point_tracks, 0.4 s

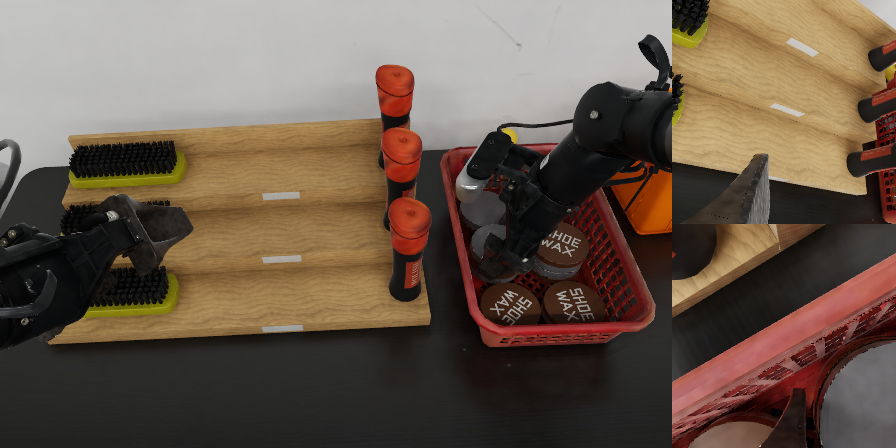R 193 26 674, -25 53 81, 49 -65 58, 75. L -161 22 452, 41 -22 88, 76 -45 -47, 96. Camera 569, -4 -66 -75
0: (555.2, 186.7, 0.576)
1: (484.9, 273.5, 0.646)
2: (510.5, 219.6, 0.701)
10: (-8.6, 303.2, 0.346)
11: (180.1, 218.8, 0.425)
12: (94.1, 281.2, 0.479)

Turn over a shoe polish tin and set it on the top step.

0: (555.0, 186.7, 0.576)
1: (486.7, 268.2, 0.651)
2: (507.7, 224.1, 0.696)
10: (50.7, 228.7, 0.345)
11: (243.6, 164.5, 0.409)
12: (176.7, 262.1, 0.468)
